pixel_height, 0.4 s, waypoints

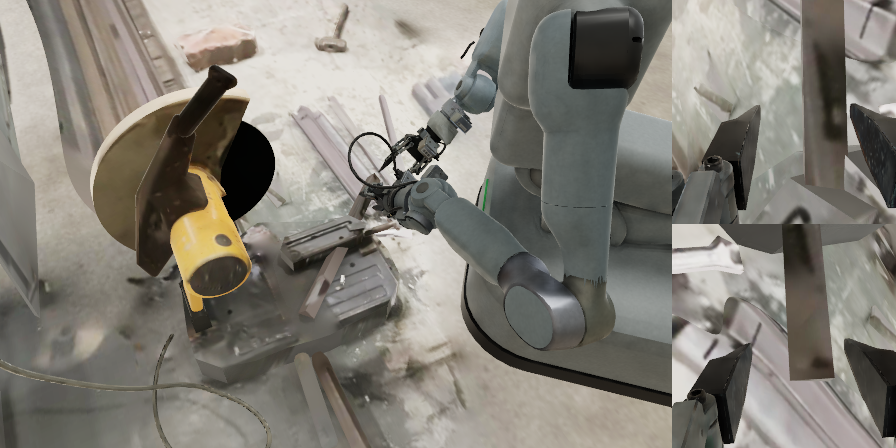R 135 983 999, -71 62 -33, -70 -65 28, 52. L 78 966 897, -38 66 64, 69 67 -28, 48. Camera 1096, 0 76 65, 100 0 0

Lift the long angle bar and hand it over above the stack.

R373186088500500501496 L368200131500500500501
